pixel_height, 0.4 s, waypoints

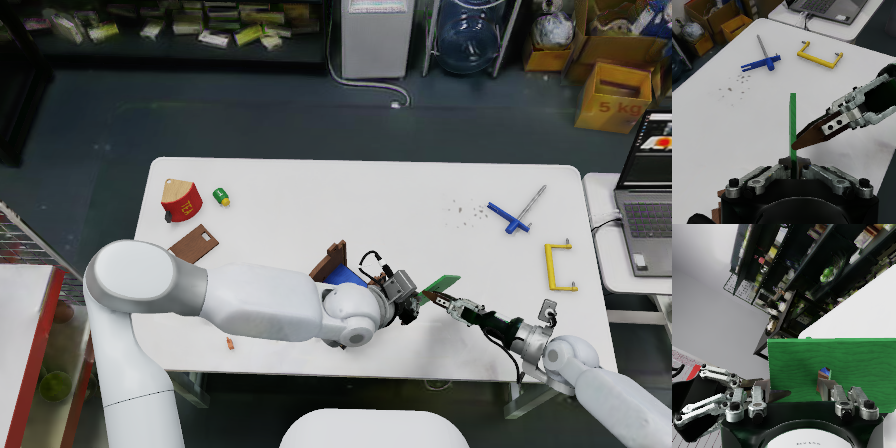R 176 1120 417, -83 17 53, 39 86 34, 53. L 152 1119 410, 49 78 38, 52 9 -85, 6. Camera 1338, -2 89 46, 100 2 0

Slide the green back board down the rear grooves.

R434295219500500500510 L419296218500500500494
